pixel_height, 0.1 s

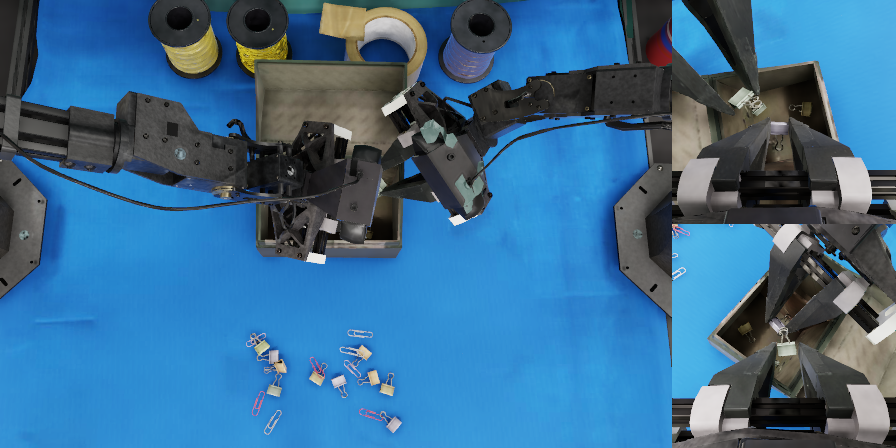R 68 656 203, -69 70 -18, -56 -35 75, 16. L 37 689 184, 62 79 3, -20 19 -96, 15. Camera 781, 2 97 23, 100 -2 0

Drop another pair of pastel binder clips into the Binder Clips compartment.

R383181125500500500486 L355203094500500500485
